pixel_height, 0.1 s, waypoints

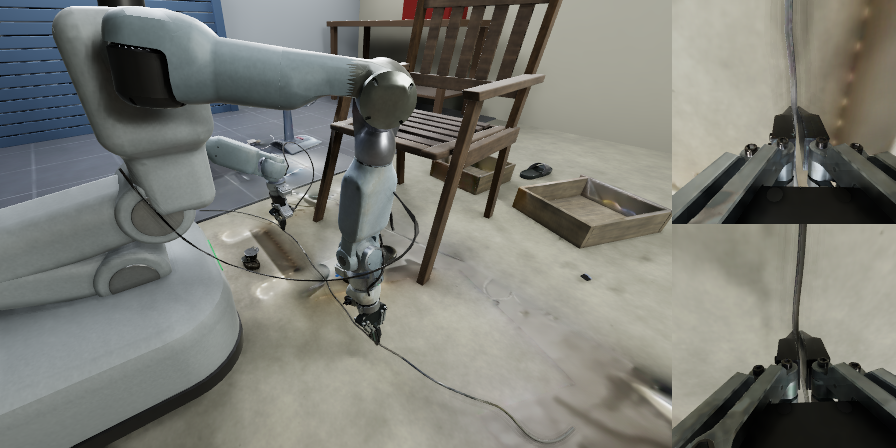R 113 731 527, 21 97 -14, 77 -8 63, 5. L -231 745 1108, 2 100 7, -79 6 -61, 4. Camera 783, 0 54 84, 100 0 0

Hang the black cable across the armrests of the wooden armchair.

R384318130517499484495 L284213116514500480496
